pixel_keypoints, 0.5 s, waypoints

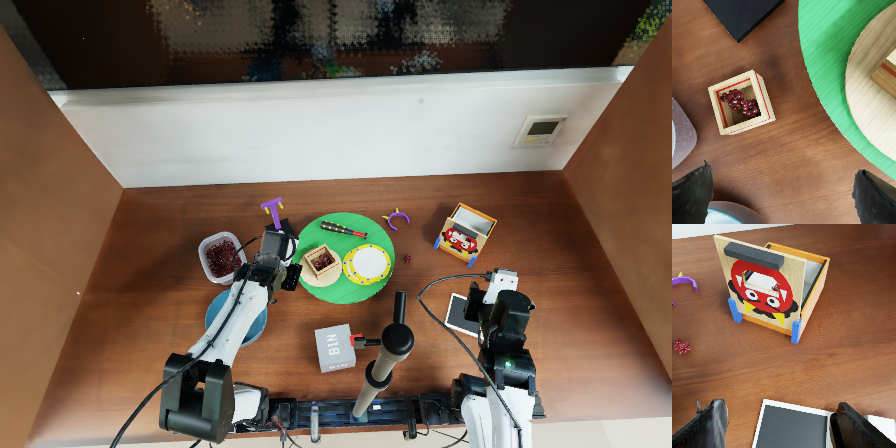R 350 154 856, 20 -41 89, 98 16 -15, 47. L -151 120 963, -4 3 100, 96 29 3, 71. Camera 1012, -2 -55 -83

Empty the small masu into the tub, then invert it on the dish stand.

R656646500630593501663601499 L423582598445569586417571587
